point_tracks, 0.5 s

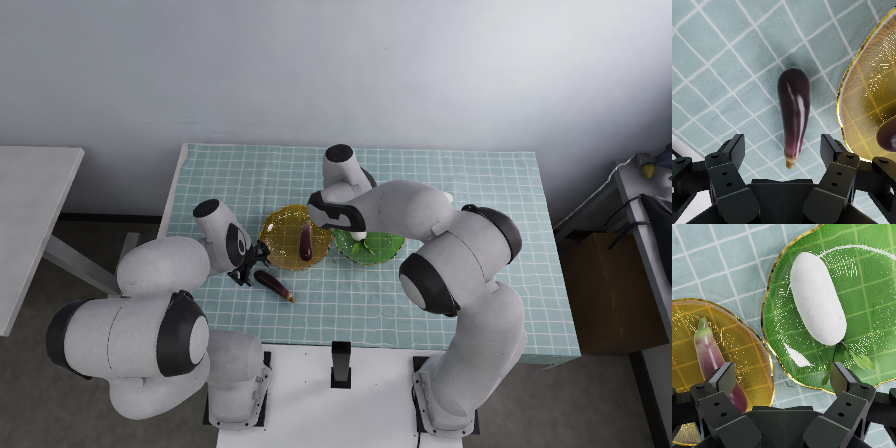R 11 -18 1263, 1 48 88, 94 28 -17, 83. L -239 151 1208, 23 58 78, 60 -72 36, 67. Camera 1255, -1 -46 -89
0: (339.2, 198.1, 1.158)
1: (324.2, 213.8, 1.272)
2: (354.6, 222.8, 1.255)
10: (241.8, 252.8, 1.115)
11: (267.4, 262.7, 1.224)
12: (248.6, 284.3, 1.193)

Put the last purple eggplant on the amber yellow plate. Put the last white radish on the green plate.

0: (385.8, 183.3, 1.180)
1: (369.8, 195.0, 1.302)
2: (394.2, 213.2, 1.269)
10: (245.6, 253.9, 1.121)
11: (270.8, 263.5, 1.231)
12: (252.2, 285.1, 1.199)
